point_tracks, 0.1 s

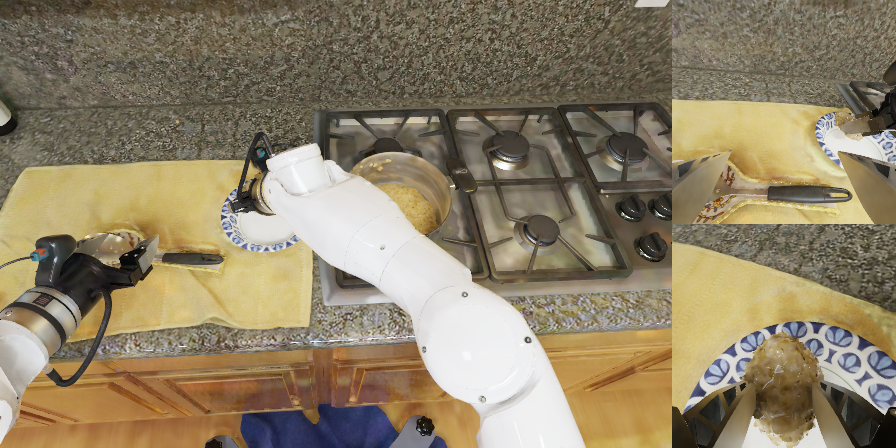R -160 -54 869, -39 1 92, 86 -35 37, 32. L -331 20 692, 15 -52 84, 99 1 -17, 85. Camera 770, 2 -54 -84
0: (272.3, 193.3, 0.758)
1: (244.8, 201.8, 0.859)
2: (268.8, 193.2, 0.878)
10: (81.6, 284.0, 0.591)
11: (160.0, 237.1, 0.683)
12: (100.6, 235.9, 0.701)

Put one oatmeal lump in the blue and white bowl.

0: (270.8, 198.7, 0.771)
1: (251.3, 204.0, 0.878)
2: (260.4, 200.7, 0.885)
